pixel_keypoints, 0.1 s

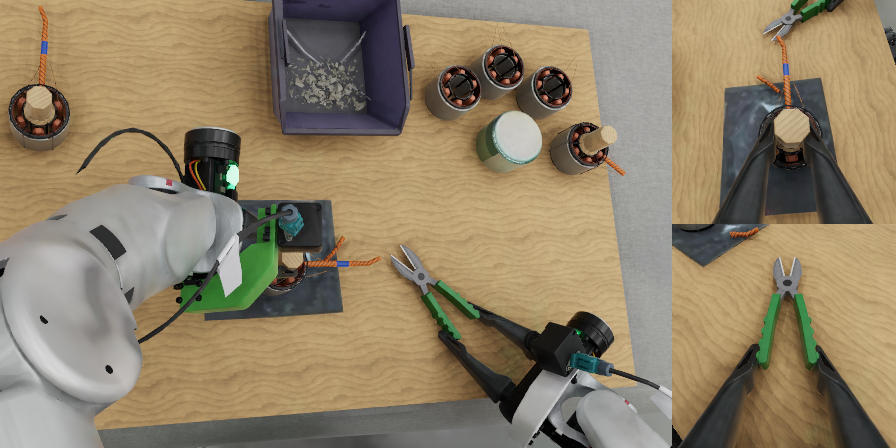R 119 92 763, -74 -56 37, 67 -64 37, 36. L -38 28 671, 56 18 81, -1 98 -22, 18. Camera 712, 32 -20 -93

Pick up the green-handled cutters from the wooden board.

R741773501613677502646620499 L347514501450578504451532500
